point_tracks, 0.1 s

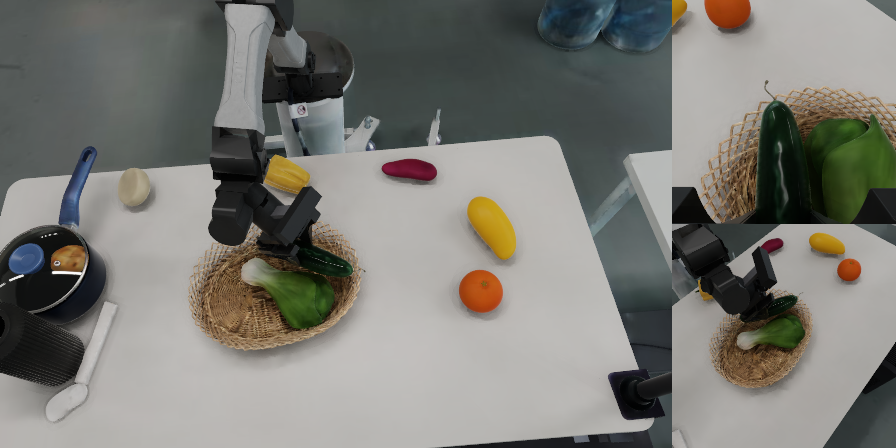R -63 52 903, 65 60 46, -49 80 -36, 38. Camera 879, -4 -46 -89
0: (254.2, 212.1, 0.847)
1: (309.6, 239.4, 0.913)
2: (293.4, 265.3, 0.892)

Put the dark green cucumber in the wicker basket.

0: (254.3, 212.1, 0.847)
1: (307.7, 242.4, 0.911)
2: (295.4, 262.1, 0.895)
